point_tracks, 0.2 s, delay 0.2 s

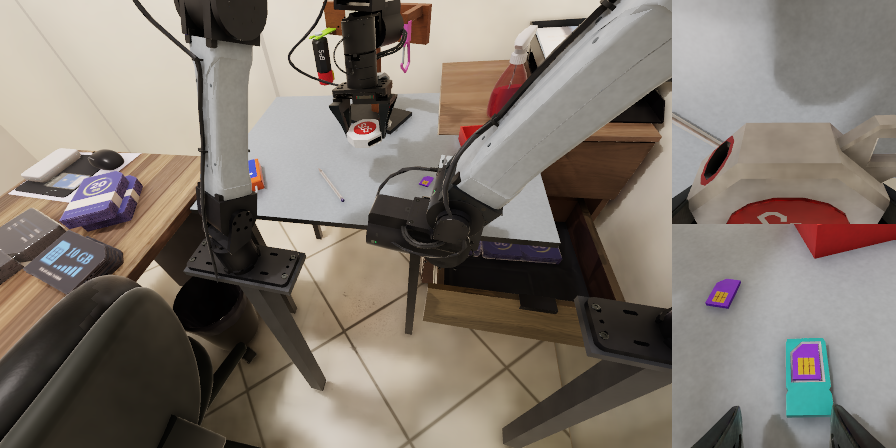R 200 -20 544, 35 -25 90, 93 20 -30, 43. L 60 -191 620, 13 80 58, 93 12 -36, 72. Camera 438, -14 -67 -73
0: (446.0, 230.9, 0.435)
1: (429.2, 209.8, 0.553)
2: (466.1, 216.5, 0.534)
10: (360.9, 66.0, 0.551)
11: (387.6, 131.0, 0.604)
12: (344.5, 130.7, 0.637)

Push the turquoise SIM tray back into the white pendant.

0: (449.4, 233.5, 0.444)
1: (434.1, 212.8, 0.562)
2: (471.3, 218.8, 0.540)
10: (360.7, 65.9, 0.550)
11: (377.4, 130.9, 0.611)
12: (353.7, 130.8, 0.629)
